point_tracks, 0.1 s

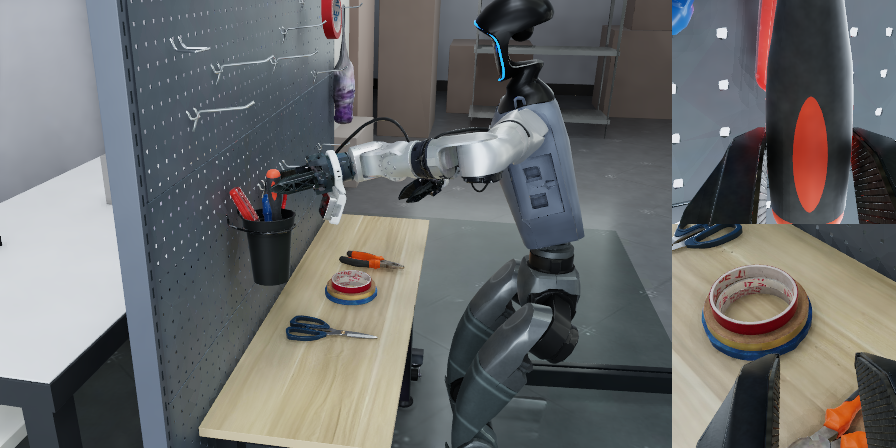R 166 -61 1514, -76 53 -38, -58 -28 77, 24. L -102 -64 1067, -96 26 -12, 22 39 -90, 24. Camera 664, 0 -93 -36
0: (442.3, 172.4, 1.559)
1: (412.9, 200.5, 1.497)
2: (400.6, 195.9, 1.531)
10: (344.0, 167.0, 1.082)
11: (276.3, 189.5, 1.047)
12: (272.7, 180.6, 1.087)

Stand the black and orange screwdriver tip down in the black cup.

0: (442.2, 172.4, 1.559)
1: (413.0, 200.6, 1.497)
2: (400.5, 195.9, 1.531)
10: (344.1, 167.4, 1.082)
11: (276.9, 190.9, 1.040)
12: (272.1, 179.0, 1.093)
